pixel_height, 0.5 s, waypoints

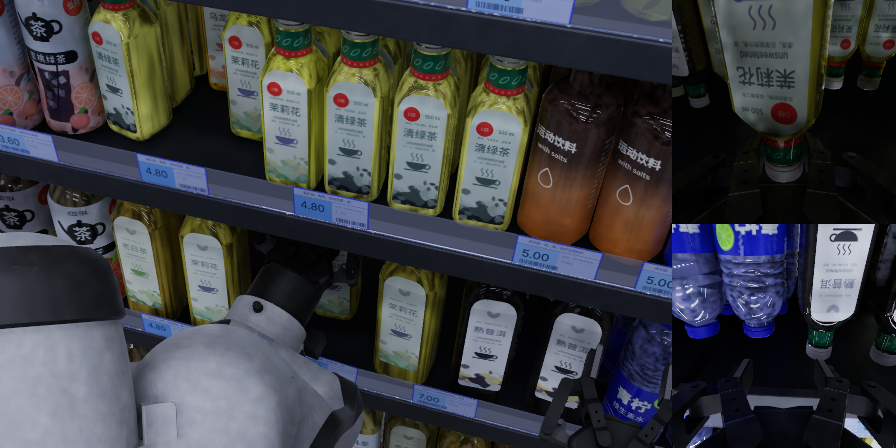R 281 654 474, 35 -24 91, -93 0 36, 56. L -2 677 724, 44 -26 86, -89 1 46, 33. Camera 809, 0 70 72, 100 0 0

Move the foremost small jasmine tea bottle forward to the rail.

R632371154500500500501 L311234136498505501467
